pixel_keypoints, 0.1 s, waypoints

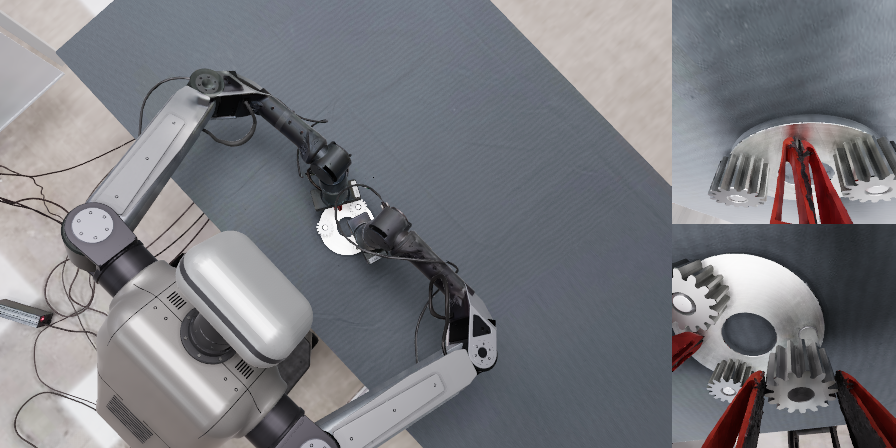R 51 41 1233, -19 14 97, 47 88 -3, 42. L 5 -38 1285, 7 35 94, 96 -26 3, 0. Camera 1303, 1 -4 -100

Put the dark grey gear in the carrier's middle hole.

R531511498514508498525536499 L498445491506473492498476492
